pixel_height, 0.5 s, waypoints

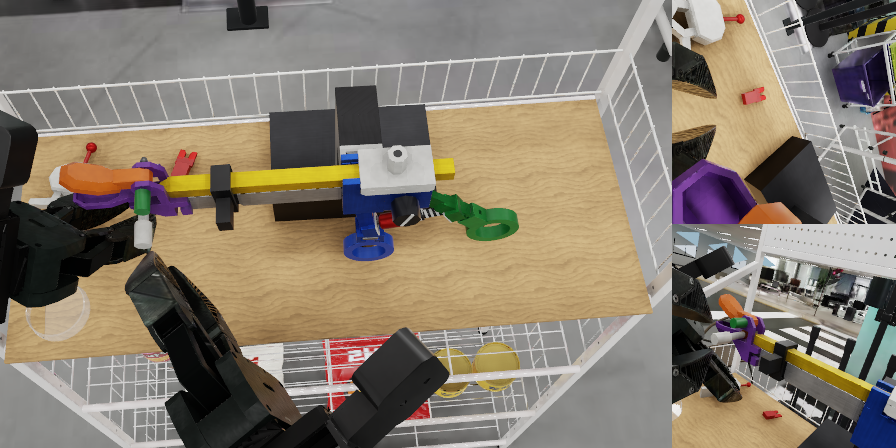R -132 553 221, -51 24 83, 37 93 -5, 25. L -200 690 341, 40 69 60, 87 -9 -48, 25. Camera 774, 0 90 43, 100 0 0

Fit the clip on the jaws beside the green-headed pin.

R163274221500500500501 L139192059500499500501
